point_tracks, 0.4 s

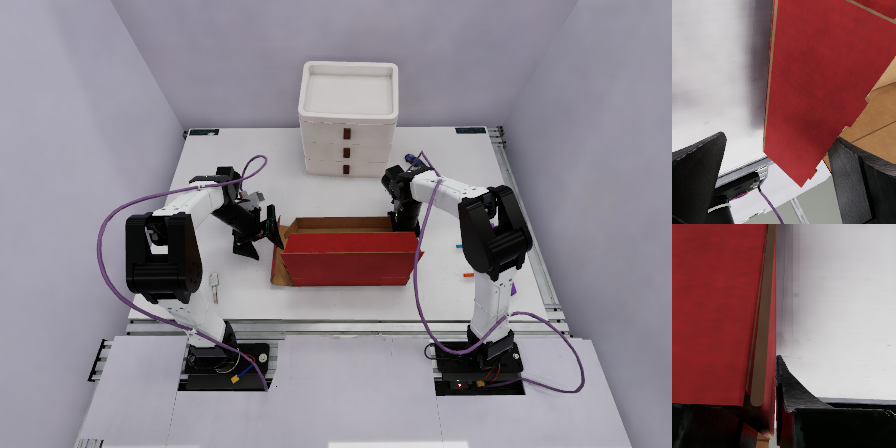R 187 79 916, 1 62 79, 100 -1 0, 8. L -185 69 881, 48 47 74, 87 -37 -34, 81. Camera 853, -2 -51 -86
0: (409.1, 225.8, 0.822)
1: (396.9, 251.7, 0.916)
2: (406.7, 251.7, 0.916)
10: (237.0, 229.2, 0.792)
11: (283.3, 242.8, 0.864)
12: (253.8, 255.4, 0.898)

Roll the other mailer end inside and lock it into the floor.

0: (409.5, 225.9, 0.823)
1: (399.5, 251.6, 0.918)
2: (406.5, 251.5, 0.917)
10: (247.3, 232.7, 0.807)
11: (297.7, 241.4, 0.848)
12: (275.1, 253.9, 0.910)
